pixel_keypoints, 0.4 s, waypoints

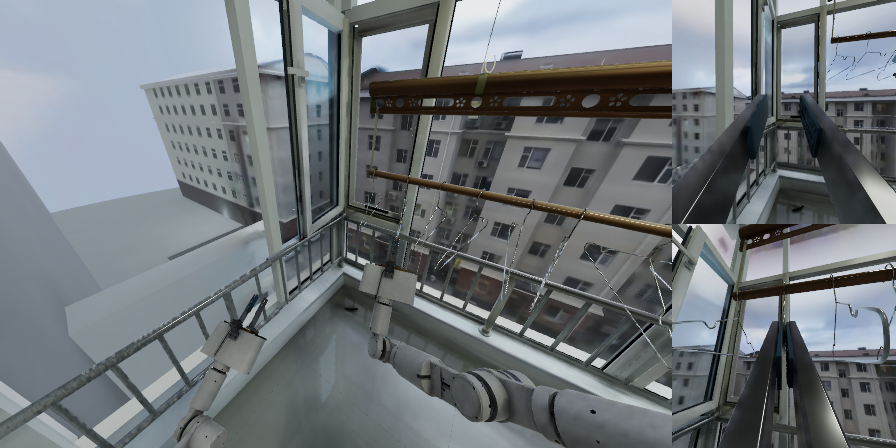R 196 59 697, 27 -92 30, 93 16 -34, 2. L -248 248 690, 34 -76 56, 93 18 -33, 28. Base. Camera 470, 0 -88 -47

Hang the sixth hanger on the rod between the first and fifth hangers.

R552581501552525507567530495 L402673500431618498417610503 B500500500
